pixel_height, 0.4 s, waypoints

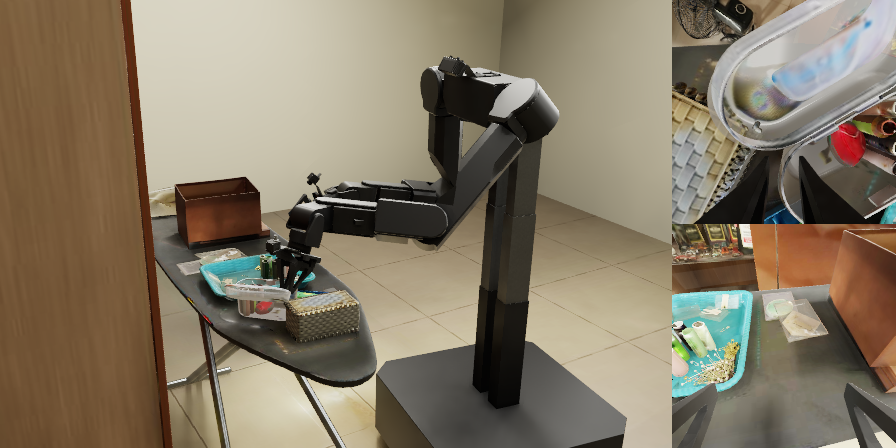R -113 716 2008, -88 36 -30, -32 2 95, 99. L -114 736 1577, -27 90 -33, -76 1 65, 23. Camera 823, 0 34 94, 100 0 0

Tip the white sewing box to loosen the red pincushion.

L290294068502500499501
